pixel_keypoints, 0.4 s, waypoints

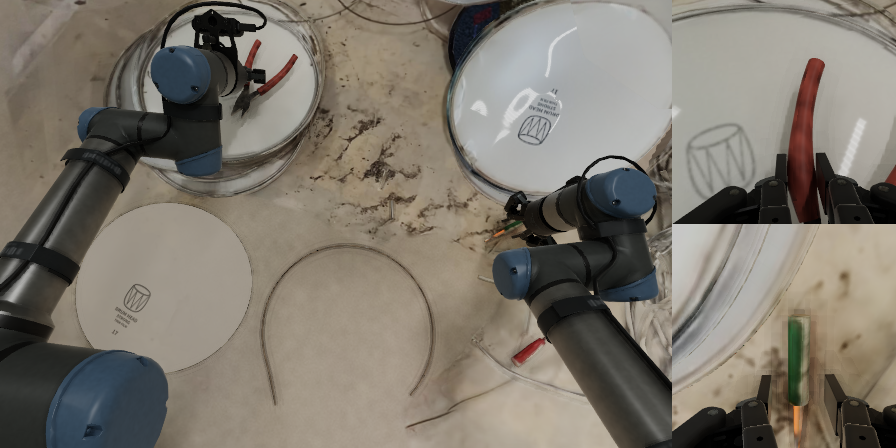R 422 7 773, 1 17 98, 47 87 -16, 38. L -207 -343 740, 6 -43 90, 100 9 -2, 21. Camera 794, -1 -17 -99

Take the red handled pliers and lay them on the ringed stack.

R705491507667488506682523505 L392281512415280511408279510
